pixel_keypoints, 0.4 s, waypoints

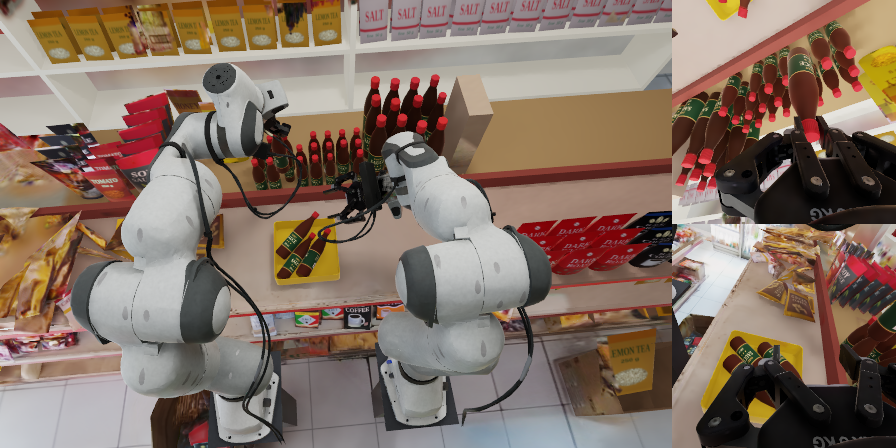R -22 -54 1136, -89 24 40, -17 -97 20, 68. L -165 -251 1102, 17 8 98, -92 -35 19, 20. Camera 1234, -1 -47 -88

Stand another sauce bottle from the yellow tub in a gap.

R513467499489508533479470522 L404295541420319534426324537
